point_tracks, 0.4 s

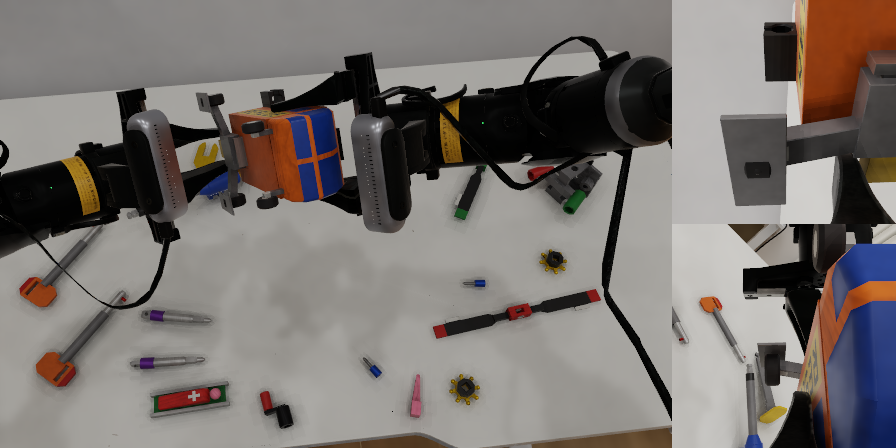R -37 -70 542, -94 4 35, -15 -94 -30, 68. L -121 -74 600, 74 -31 60, 15 94 30, 27. Camera 718, 0 -51 -86
0: (426.4, 134.9, 0.500)
1: (303.6, 193.7, 0.555)
2: (286.8, 98.4, 0.529)
10: (98.0, 182.2, 0.529)
11: (220.0, 173.1, 0.607)
12: (210.2, 127.5, 0.593)

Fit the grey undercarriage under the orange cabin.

0: (426.4, 134.9, 0.500)
1: (302.5, 187.8, 0.553)
2: (287.9, 104.9, 0.530)
10: (77.8, 188.0, 0.519)
11: (204.1, 177.4, 0.598)
12: (193.9, 132.3, 0.584)
